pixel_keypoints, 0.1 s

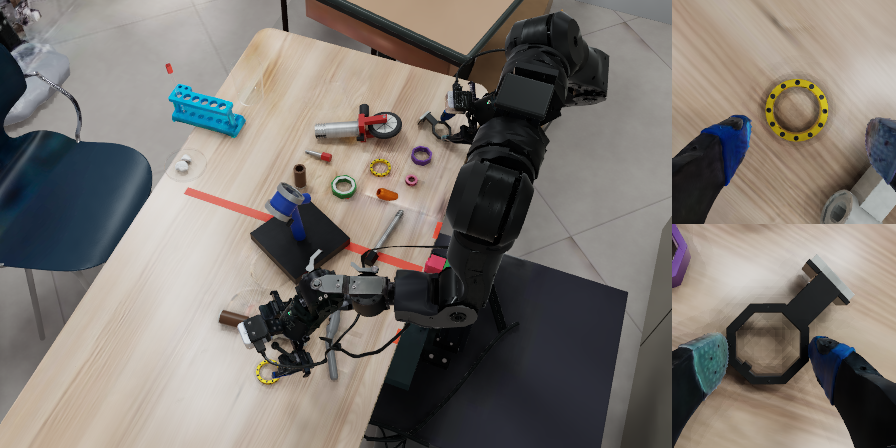R 242 -214 1611, -69 25 68, -1 -94 34, 45. L -116 236 1268, -47 64 61, -38 -77 51, 63. Camera 1240, 0 -56 -83

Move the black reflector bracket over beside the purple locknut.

R651332501608366506607353496 L464642500426667501443731499
